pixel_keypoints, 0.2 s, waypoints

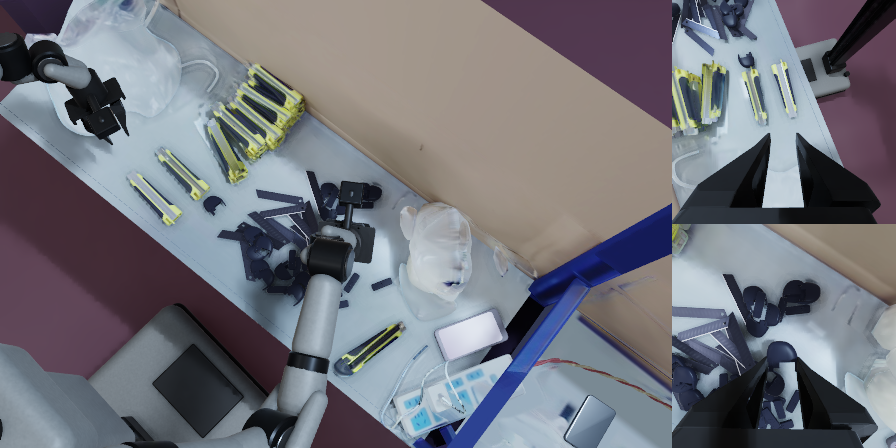R 21 19 1344, 5 -16 99, 99 13 -3, 34. L -410 -167 1319, 25 63 74, -86 49 -13, 31. Camera 1368, 0 -24 -97

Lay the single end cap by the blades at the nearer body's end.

R497532497493513497504513498 L250293500272375500294358500
